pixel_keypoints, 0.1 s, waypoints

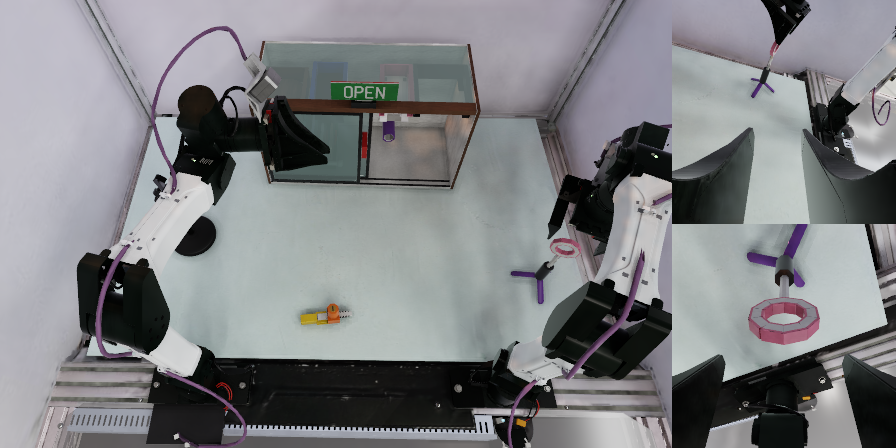R 448 30 827, 12 30 95, 90 37 -24, 82. L -26 -122 747, 100 -1 -8, -5 62 -78, 33. Camera 955, -2 -51 -86

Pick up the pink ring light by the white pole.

R761501517706512516763543515 L416396501484405498486380503
